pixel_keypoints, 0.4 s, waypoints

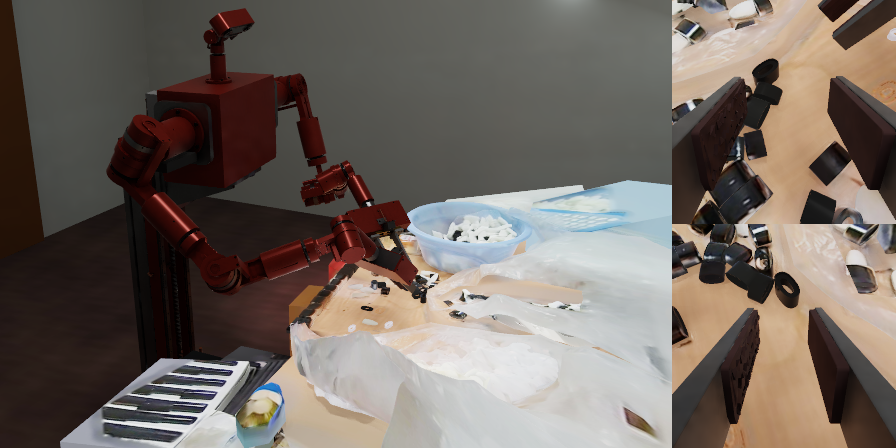R 168 148 1877, 52 48 71, 70 24 -67, 25. L 160 101 1962, 42 81 -40, -84 19 -50, 43. Camera 846, 0 -94 -34

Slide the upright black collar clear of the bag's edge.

R550560502566588502579595505 L542504498554565498572558496
